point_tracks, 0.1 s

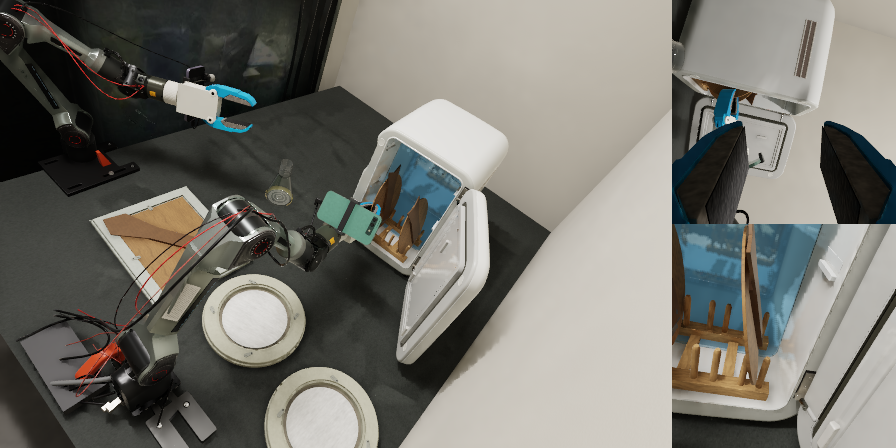R 102 -38 1093, 56 -30 77, 80 41 -43, 2. L -226 -283 1044, 96 25 7, 25 -83 -49, 50. Camera 863, 27 -67 -69
0: (349.8, 223.2, 1.001)
1: (370.0, 208.4, 1.098)
2: (377.0, 211.7, 1.089)
10: (203.2, 102.1, 1.035)
11: (251.0, 101.6, 1.027)
12: (247.0, 127.6, 1.061)

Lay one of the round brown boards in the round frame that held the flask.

0: (351.2, 216.4, 0.984)
1: (372.3, 201.1, 1.079)
2: (378.6, 203.9, 1.071)
10: (196.1, 110.8, 1.025)
11: (243.2, 113.5, 1.009)
12: (237.7, 139.6, 1.039)
